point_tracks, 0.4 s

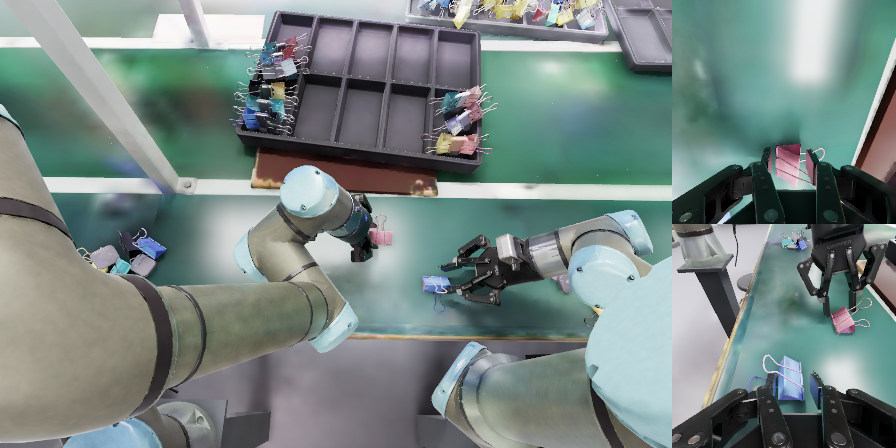R 229 112 767, -72 30 63, 2 -89 45, 43. L 77 26 818, 39 23 89, 1 -97 25, 42. Camera 777, 0 -43 -90
0: (508.3, 265.1, 0.691)
1: (450.7, 294.3, 0.752)
2: (447.1, 264.6, 0.781)
10: (351.8, 223.2, 0.711)
11: (371.2, 222.1, 0.826)
12: (371.6, 250.3, 0.810)

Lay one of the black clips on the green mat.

0: (520.6, 262.2, 0.677)
1: (461.0, 292.1, 0.738)
2: (456.9, 262.0, 0.767)
10: (347.3, 220.4, 0.691)
11: (368.0, 219.6, 0.805)
12: (368.3, 248.7, 0.790)
